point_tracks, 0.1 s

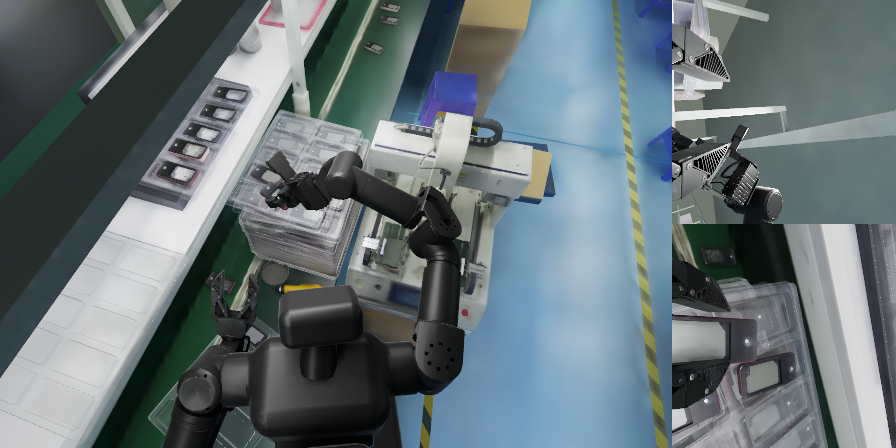R -183 -96 1158, -54 -2 84, 62 -69 37, 53. L -246 125 931, 12 -98 -18, 99 12 2, 67. Camera 1350, -1 -50 -87
0: (293.9, 190.9, 1.057)
1: (268.8, 200.8, 1.145)
2: (284.6, 185.2, 1.172)
10: (233.5, 319.2, 0.953)
11: (254.4, 276.2, 0.932)
12: (219.3, 272.3, 0.930)

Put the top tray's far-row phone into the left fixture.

0: (300.8, 193.9, 1.049)
1: (276.6, 200.9, 1.140)
2: (290.3, 188.6, 1.162)
10: (233.9, 319.3, 0.952)
11: (254.9, 276.4, 0.932)
12: (220.1, 272.2, 0.931)
